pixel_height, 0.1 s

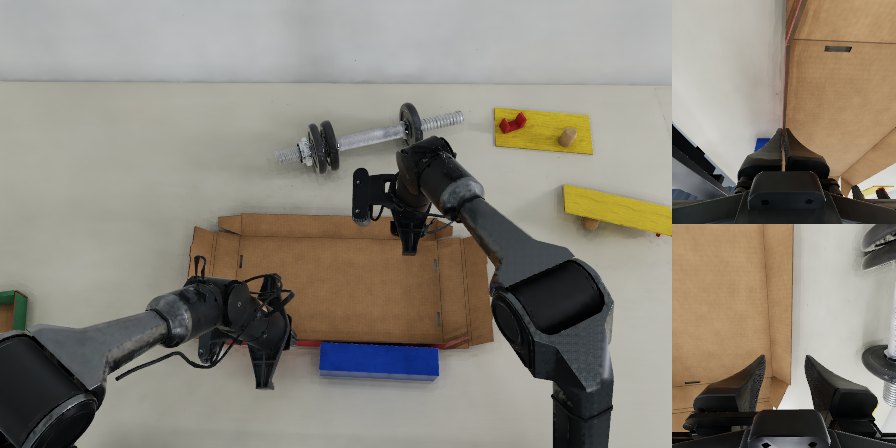R 123 849 407, 1 99 13, 4 -13 99, 51. L -65 869 203, 33 95 1, 2 -2 100, 3. Camera 909, 1 91 42, 100 -1 0

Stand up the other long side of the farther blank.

R401223035488501500501 L286342039501503499497
